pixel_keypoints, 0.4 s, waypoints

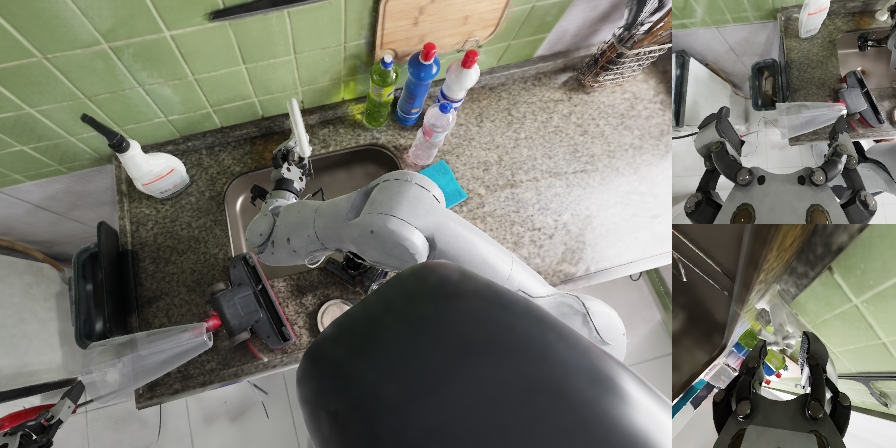R -96 -180 821, 11 -85 51, -65 -45 -61, 45. L -441 243 507, -15 -58 80, 98 -17 6, 121. Camera 956, 0 -27 -96

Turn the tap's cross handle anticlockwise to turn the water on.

R454450507470393490449383517
